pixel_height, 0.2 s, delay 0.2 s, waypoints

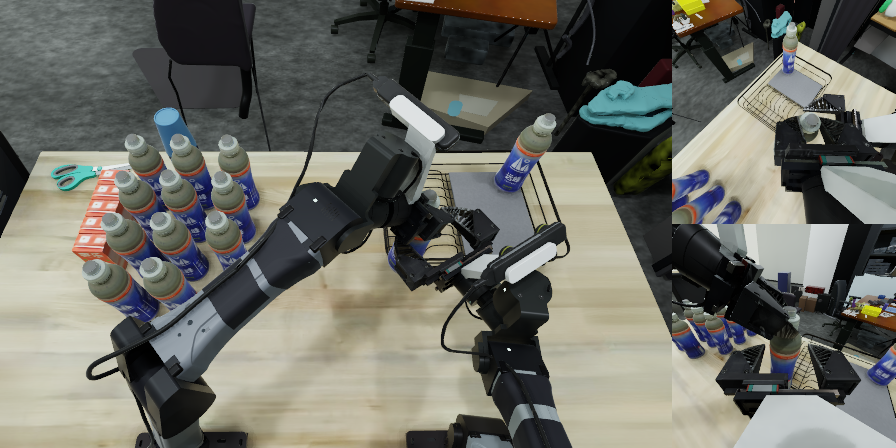R 162 592 344, -52 5 85, 85 -5 52, 92. L 163 540 360, 67 58 46, 58 -3 -81, 38. Camera 848, 1 86 50, 100 -1 0

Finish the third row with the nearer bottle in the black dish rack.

R452238227491499500501 L393186333505486495462
